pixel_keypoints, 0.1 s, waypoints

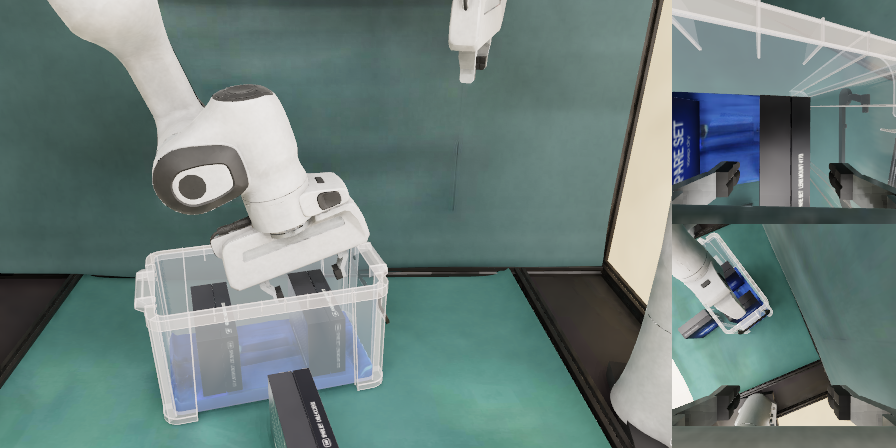R 188 -213 821, 1 90 43, 37 -40 84, 78. L -39 82 851, 26 84 47, 93 -35 11, 78. Camera 563, 0 -91 -42

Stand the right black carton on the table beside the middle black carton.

R645133499630277499643257499 L453500514509587513448625513
